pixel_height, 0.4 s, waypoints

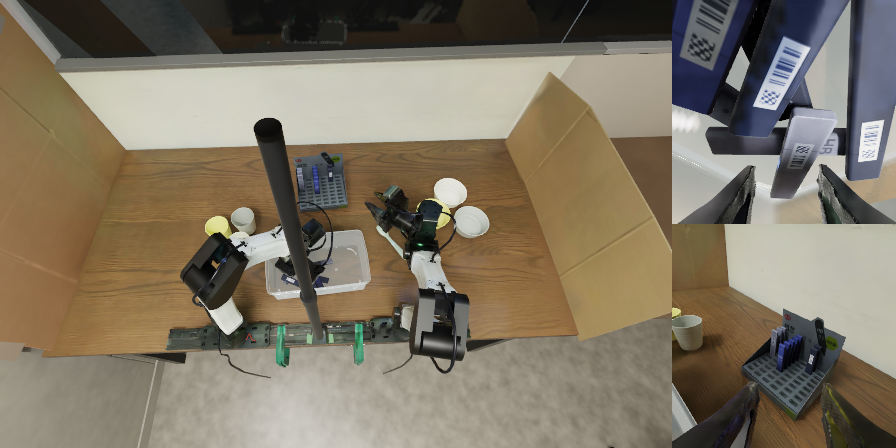R 107 773 504, -73 10 67, 66 -11 74, 39. L -151 978 380, -19 97 12, -54 0 -84, 40. Camera 1007, 0 88 48, 100 0 0

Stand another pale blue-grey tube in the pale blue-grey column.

R373200234500500500501 L290266027499499501495
